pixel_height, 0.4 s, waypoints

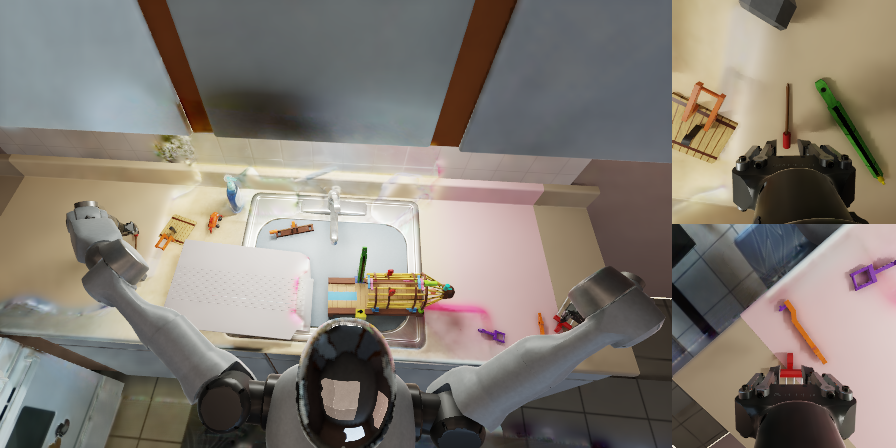R 701 1153 352, 9 99 9, -73 1 68, 31. L -703 1196 690, -8 91 40, -98 0 -21, 31. Camera 1228, 1 85 52, 100 -1 0

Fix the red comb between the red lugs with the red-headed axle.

R567326076500500500501 L134233021501500500499
